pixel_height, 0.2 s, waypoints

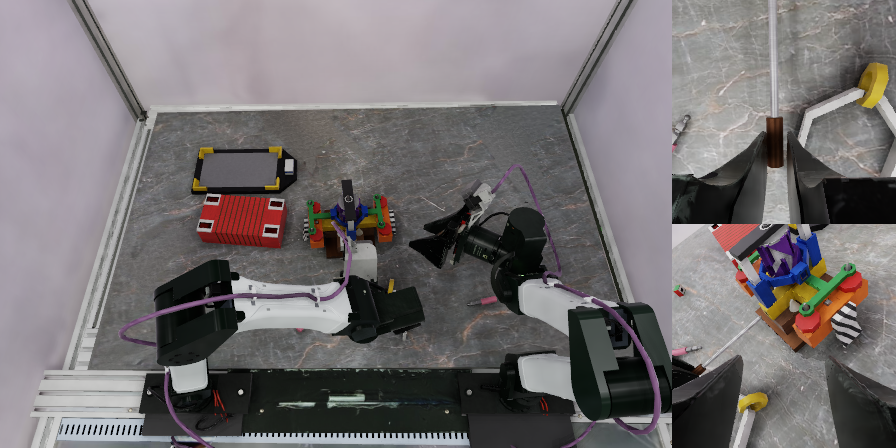R 148 815 450, -84 12 53, 54 34 77, 59. L 13 895 342, -5 72 69, 100 2 6, 12. Camera 956, -3 86 50, 100 3 0

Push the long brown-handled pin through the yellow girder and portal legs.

R423234140500500500501 L358297064500499498488
